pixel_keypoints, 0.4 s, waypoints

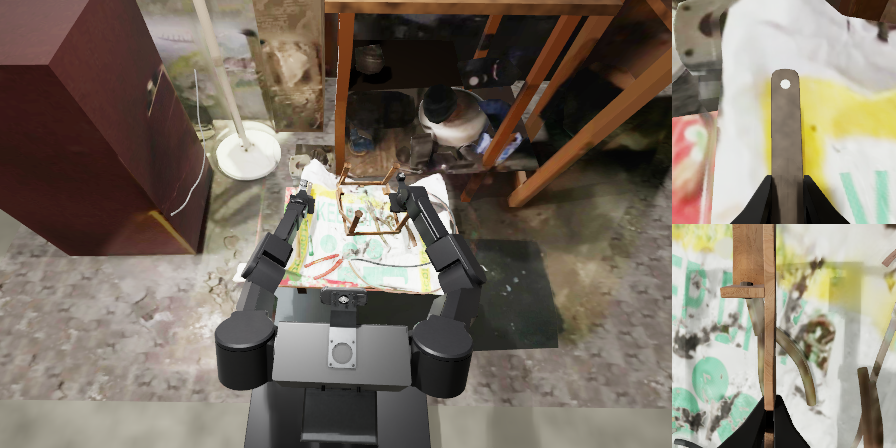R 217 -61 1335, -27 21 94, 96 -3 28, 3. L -121 -109 1470, 16 -37 92, 98 19 -9, 17. Camera 1262, 0 -51 -86

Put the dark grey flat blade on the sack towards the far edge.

R566460501553474504556474501 L464474506474460505470459505
